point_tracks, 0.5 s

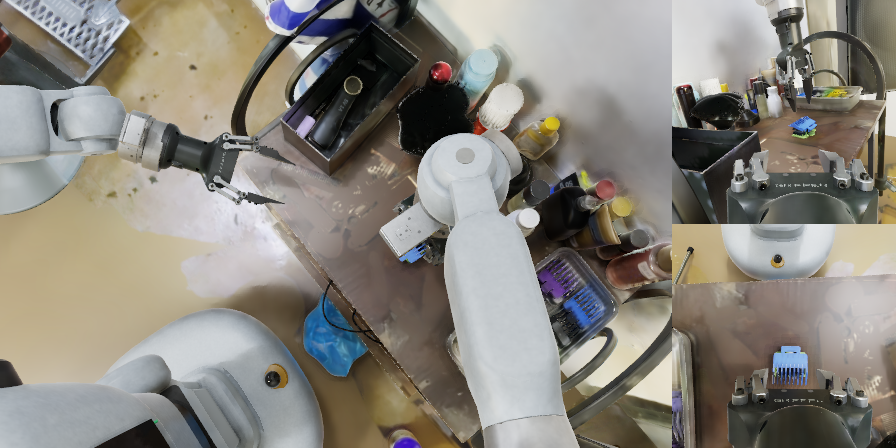R 120 25 897, -5 23 97, -58 -80 16, 59. L -80 -64 908, 94 28 18, -28 96 -4, 61. Camera 962, 0 -19 -98
0: (430.6, 221.9, 0.780)
1: (429.5, 261.0, 0.890)
2: (398.7, 219.3, 0.903)
10: (208.6, 159.3, 0.887)
11: (276.8, 207.7, 0.906)
12: (291.7, 157.6, 0.910)

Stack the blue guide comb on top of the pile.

0: (409.3, 251.1, 0.704)
1: (419.8, 302.7, 0.811)
2: (368.6, 232.2, 0.830)
10: (208.7, 159.2, 0.886)
11: (277.0, 207.6, 0.906)
12: (291.8, 157.4, 0.909)
